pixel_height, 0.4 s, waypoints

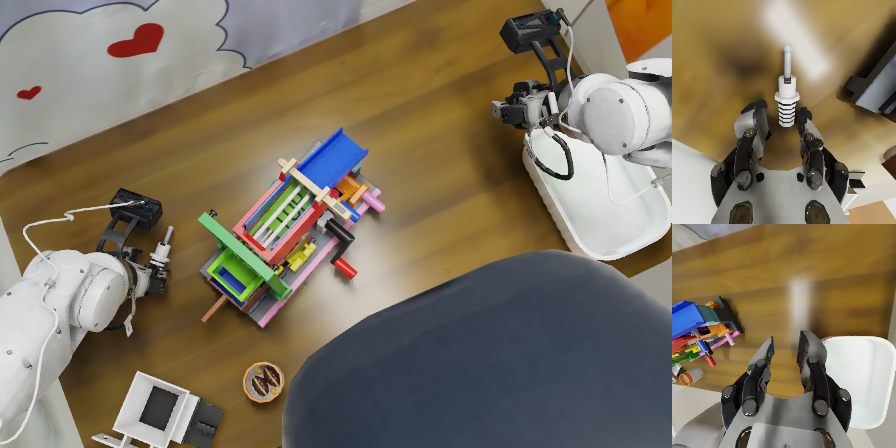R 244 850 361, -36 84 40, 91 22 36, 33. L -299 1004 145, 8 97 25, 95 0 -32, 38. Camera 1030, 0 98 21, 100 0 0

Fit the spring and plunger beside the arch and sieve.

R506105180500500500501 L149275027552500482501
